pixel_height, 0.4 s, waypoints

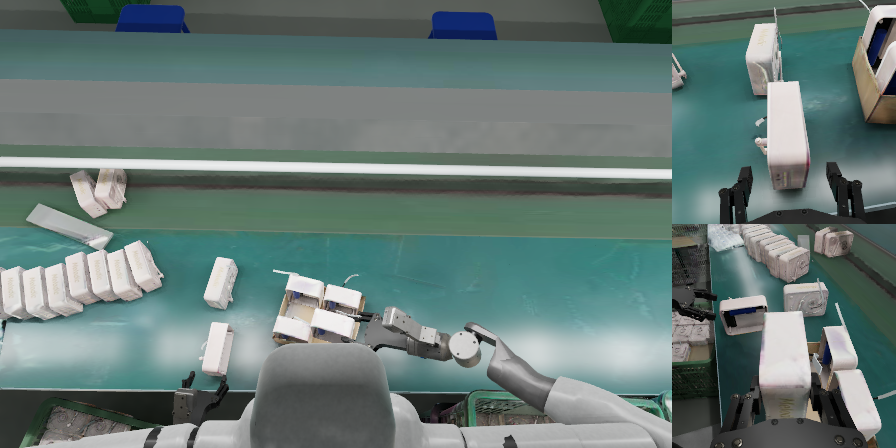R 50 1025 231, -90 35 24, 26 0 97, 43. L -291 1164 142, 10 45 89, 99 0 -11, 71. Camera 1258, 2 90 44, 100 -2 0

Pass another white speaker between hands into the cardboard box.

R348338161499500500457 L213367073501500500497
